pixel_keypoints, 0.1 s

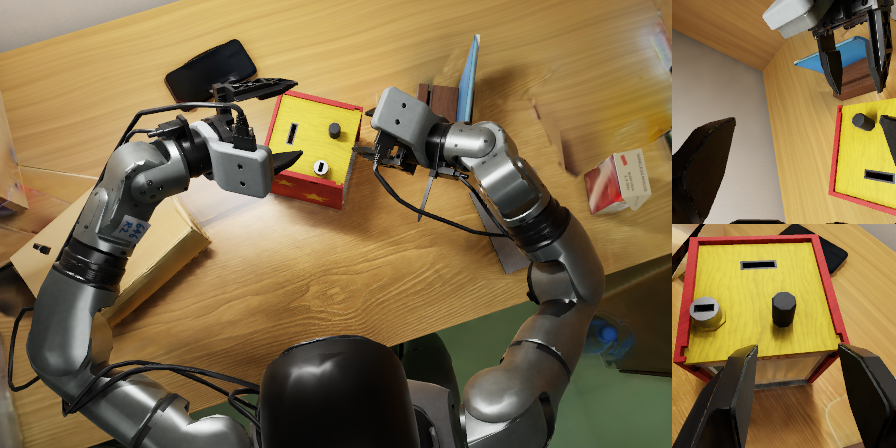R 39 -116 824, -76 -21 61, 36 -92 13, 42. L -51 -115 719, 83 -35 43, 2 79 61, 81. Camera 942, 0 -19 -98

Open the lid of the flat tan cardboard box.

R612374491521393492539321493 L354395500457406502451280498
